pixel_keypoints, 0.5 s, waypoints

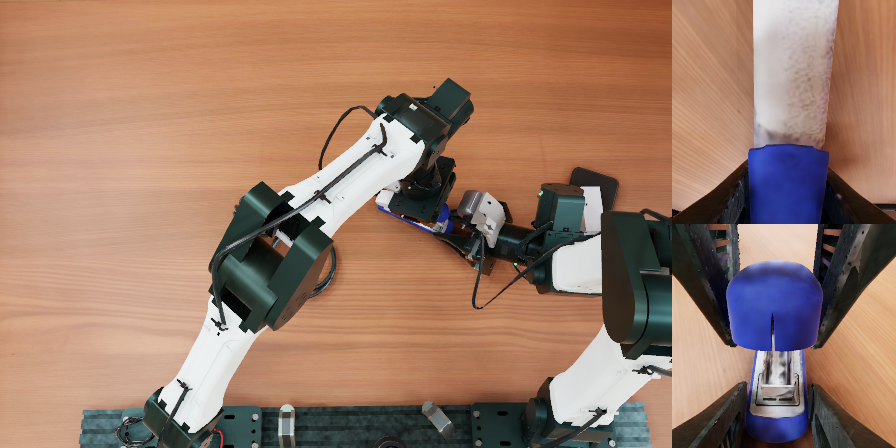R 176 4 918, -79 -24 57, 45 -85 26, 34. L 150 -19 885, 32 44 84, 43 -85 29, 30. Camera 888, -2 -32 -95

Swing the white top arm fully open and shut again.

R680532500606511505611496495 L581431524601472521590507522
